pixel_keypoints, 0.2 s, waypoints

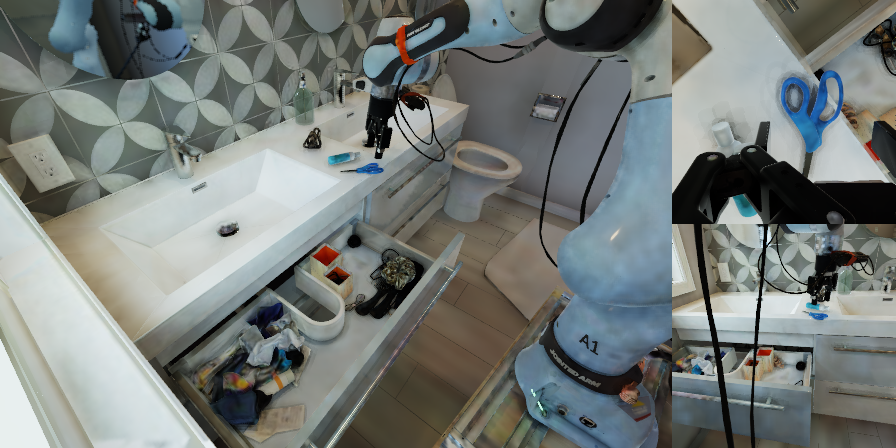R 115 -217 976, -8 78 62, 22 62 -76, 71. Camera 520, 0 -77 -64

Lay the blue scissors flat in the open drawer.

R545334502533383505543405498
